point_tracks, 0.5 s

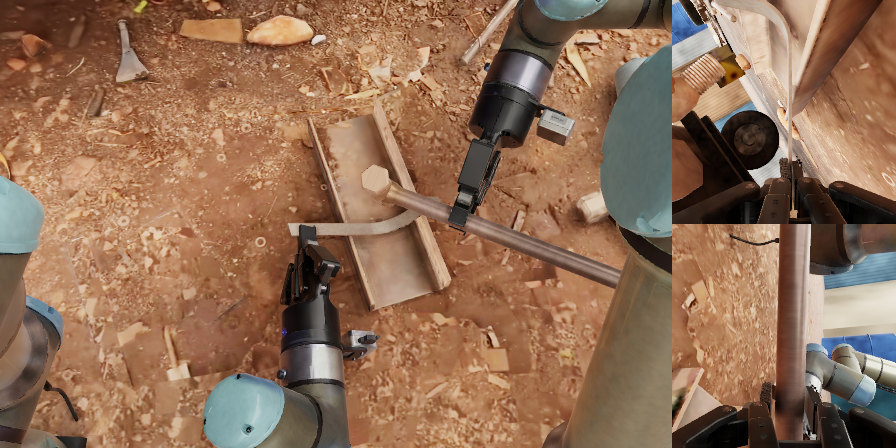R 158 -7 777, -40 92 -7, -26 -18 -95, 31. L -41 17 844, -7 -84 54, -48 50 72, 3. Camera 867, -2 -40 -92
0: (495.3, 133.0, 0.786)
1: (461.0, 222.0, 0.802)
2: (458.4, 214.3, 0.753)
10: (310.0, 316.2, 0.779)
11: (302.3, 240.5, 0.853)
12: (309.9, 232.2, 0.836)

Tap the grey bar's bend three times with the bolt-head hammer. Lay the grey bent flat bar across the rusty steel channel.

0: (490.1, 135.5, 0.790)
1: (457.5, 222.3, 0.786)
2: (456.4, 218.7, 0.767)
10: (312.7, 318.1, 0.786)
11: (304.6, 241.2, 0.856)
12: (311.0, 234.4, 0.842)
